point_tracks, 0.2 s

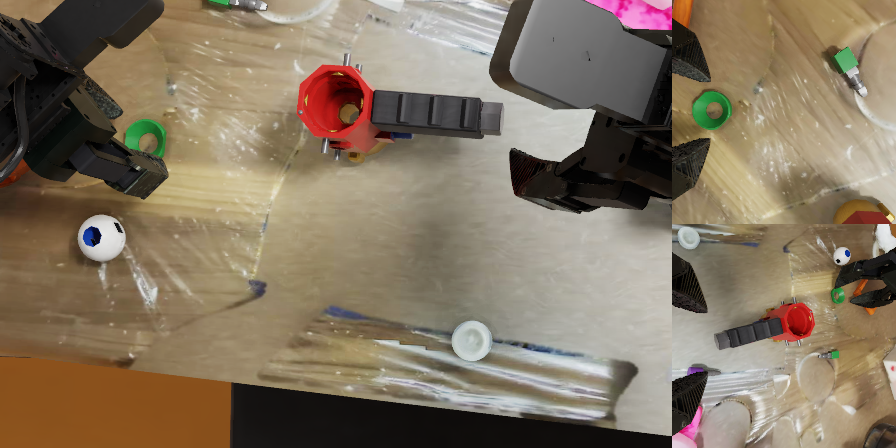R 132 -73 745, -32 -12 94, 34 -94 0, 55. L -170 -70 958, 27 6 96, 63 75 -22, 54. Camera 901, -25 -8 -96
0: (641.7, 119.5, 0.632)
1: (517.1, 166.7, 0.745)
2: (556.3, 59.6, 0.745)
10: (62.6, 119.7, 0.843)
11: (160.3, 173.3, 0.950)
12: (108.8, 109.0, 0.966)

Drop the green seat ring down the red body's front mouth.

0: (641.5, 119.5, 0.632)
1: (517.1, 166.9, 0.745)
2: (556.3, 59.5, 0.745)
10: (69.1, 122.9, 0.851)
11: (165.2, 176.1, 0.958)
12: (113.9, 112.0, 0.975)
